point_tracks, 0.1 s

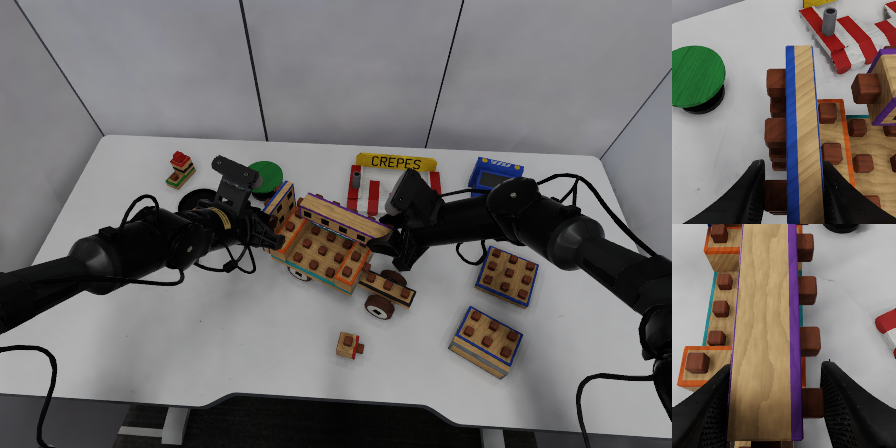R 72 15 639, -67 14 73, 44 -72 54, 43. L -119 -9 662, 33 -11 94, 88 39 -27, 27. Camera 695, 0 -56 -83
0: (447.0, 223.0, 0.551)
1: (373.6, 248.5, 0.622)
2: (388.7, 219.5, 0.656)
10: (219.4, 227.1, 0.550)
11: (275.5, 223.8, 0.656)
12: (251.9, 212.8, 0.668)

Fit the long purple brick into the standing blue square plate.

0: (439.8, 219.1, 0.557)
1: (373.6, 233.9, 0.640)
2: (378.6, 224.9, 0.651)
10: (219.4, 227.1, 0.550)
11: (268.7, 220.6, 0.659)
12: (258.6, 215.9, 0.665)
